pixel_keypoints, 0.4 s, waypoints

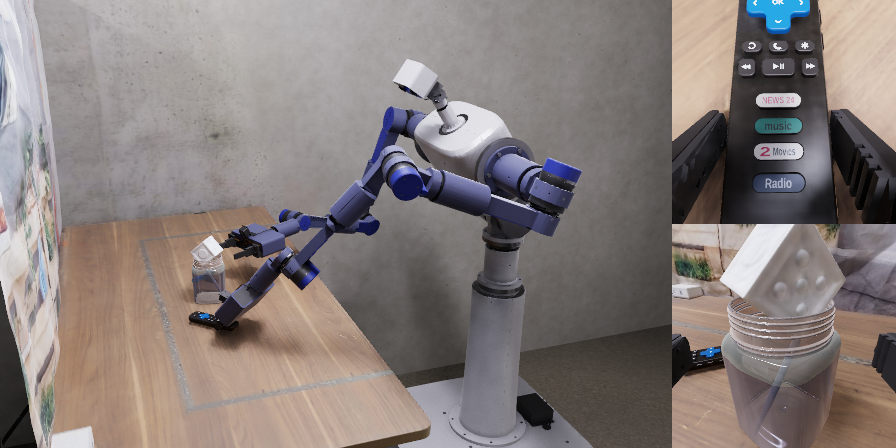R -305 77 1973, -72 29 -63, -69 -24 68, 82. L -287 252 1793, -57 62 53, 44 -32 84, 45. Base. Head 0 55. Camera 871, 0 -94 -34

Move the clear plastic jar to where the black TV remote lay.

R416528486394555484372539487 L413608500399635505379657495 B500500500 E500499
